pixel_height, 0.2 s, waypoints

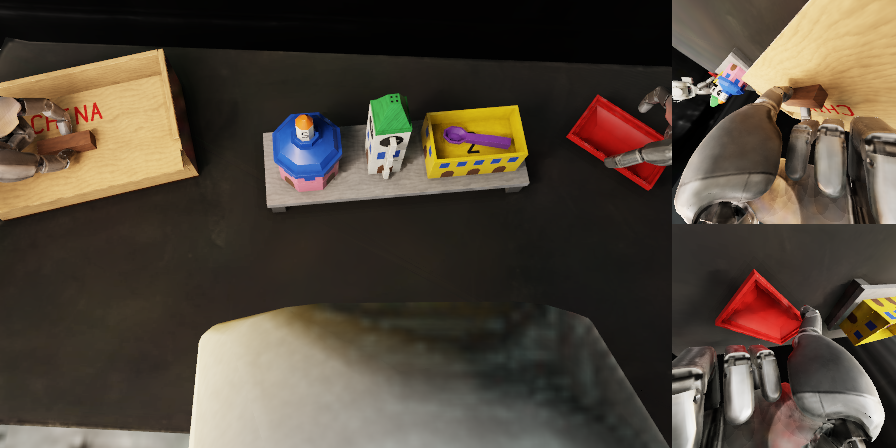R 439 729 352, -14 98 11, -62 0 -79, 92, tips -69 -37 200, -70 -146 200, -28 -75 100, -8 -78 93, 10 -86 82. L -359 667 321, 48 86 17, -29 -2 96, 21, tips -46 80 194, -44 110 194, -26 77 97, -6 79 93, 13 86 84. Camera 783, 0 96 30, 100 0 0

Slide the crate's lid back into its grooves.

R636142054500500500503t500500500i500500500 L066128117500500500502
